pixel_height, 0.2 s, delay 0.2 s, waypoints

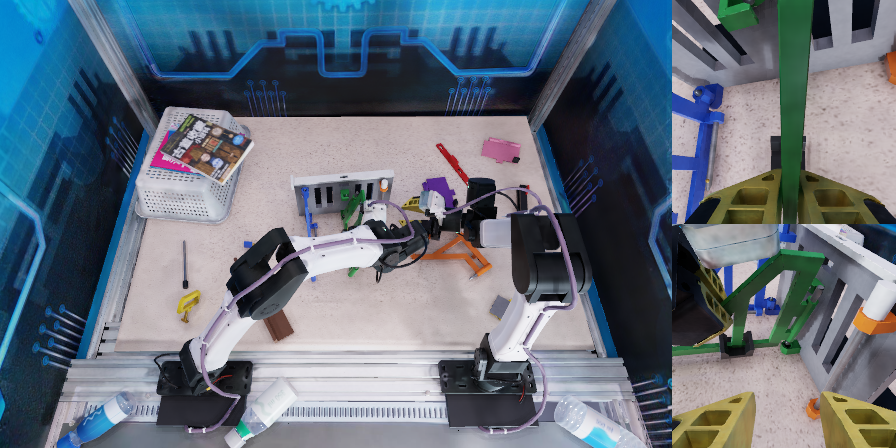R 158 861 508, -93 25 27, 22 -21 95, 31. L 40 890 475, -28 67 69, 95 31 9, 6. Camera 970, -1 87 49, 100 1 0

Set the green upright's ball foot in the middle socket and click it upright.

R405215109500499499501 L356236071498500493494
